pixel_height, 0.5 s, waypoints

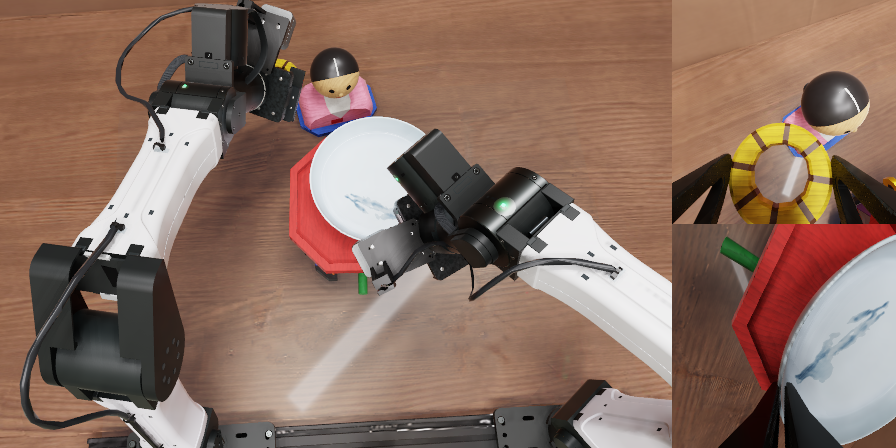R 92 688 229, -19 94 29, -47 -34 82, 5. L -97 681 456, 26 71 65, 92 0 -38, 67. Camera 850, -2 94 33, 100 2 0

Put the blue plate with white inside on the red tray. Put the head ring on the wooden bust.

R405238174504486504495 L302088171497499501460
